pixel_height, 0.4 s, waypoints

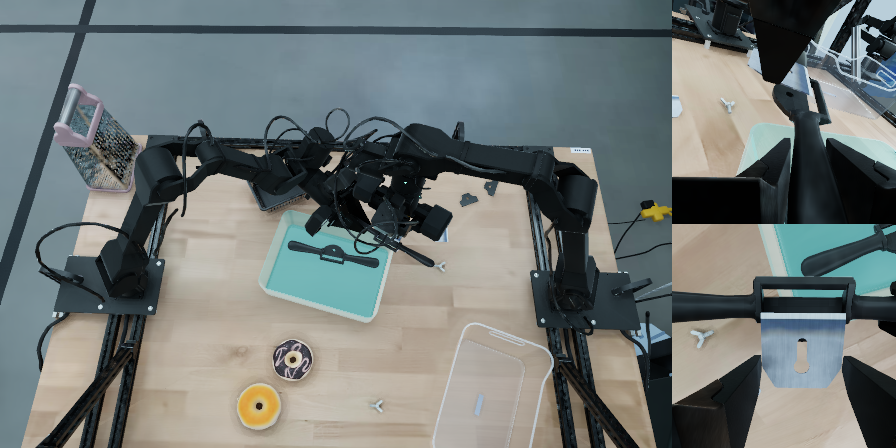R 129 895 405, -2 99 -12, -84 5 54, 44. L 63 923 410, 75 20 -63, -52 -40 -75, 18. Camera 1029, 1 91 41, 100 -1 0

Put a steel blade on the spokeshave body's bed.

R396226123501500500456 L364227105500500500482
